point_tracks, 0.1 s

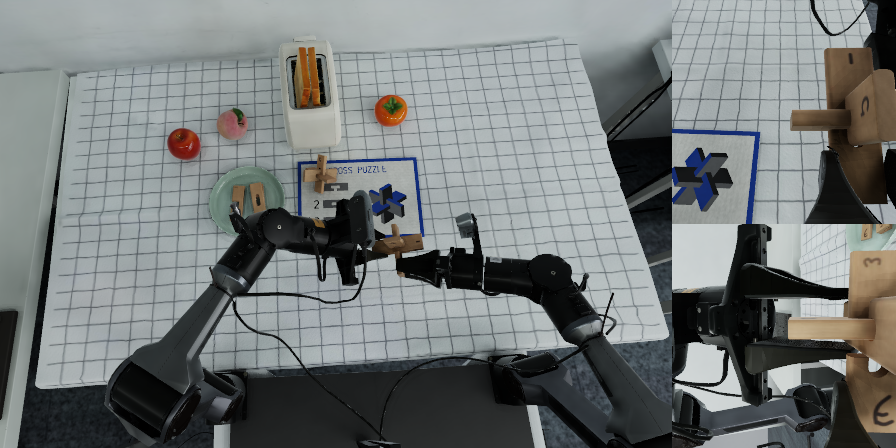R 121 74 736, -93 -5 35, 33 27 90, 28. L 74 40 747, 78 15 60, 7 94 -32, 28. Camera 974, -1 -31 -95
0: (478.4, 272.3, 0.694)
1: (402.9, 263.8, 0.715)
2: (408.0, 268.9, 0.758)
10: (323.6, 237.6, 0.675)
11: (379.7, 259.7, 0.739)
12: (377.0, 233.6, 0.755)

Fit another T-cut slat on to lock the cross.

0: (478.9, 272.2, 0.696)
1: (405.2, 265.1, 0.730)
2: (407.4, 267.3, 0.748)
10: (323.0, 235.5, 0.669)
11: (379.0, 249.1, 0.738)
12: (377.8, 238.0, 0.745)
